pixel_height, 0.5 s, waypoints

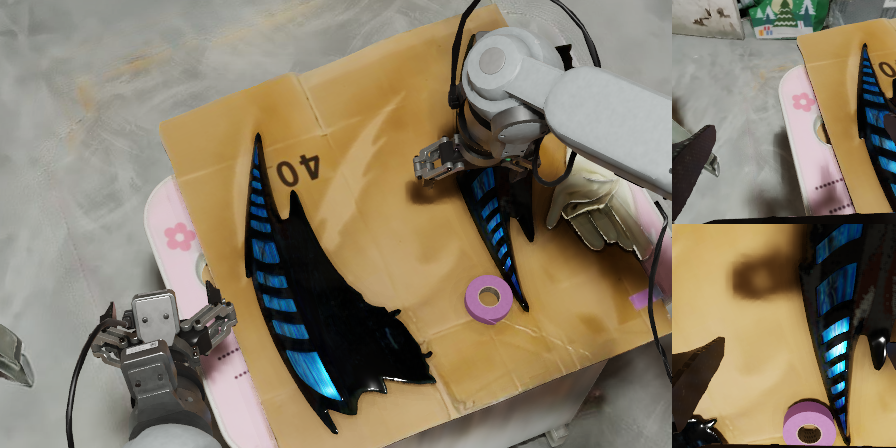R 163 1173 620, 0 99 10, 99 -1 11, 100. L -190 1100 447, -17 58 80, 97 -3 23, 100. Camera 1271, 0 90 43, 100 0 0

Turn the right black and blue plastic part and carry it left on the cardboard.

R516177098496503498501 L198266150484502498499
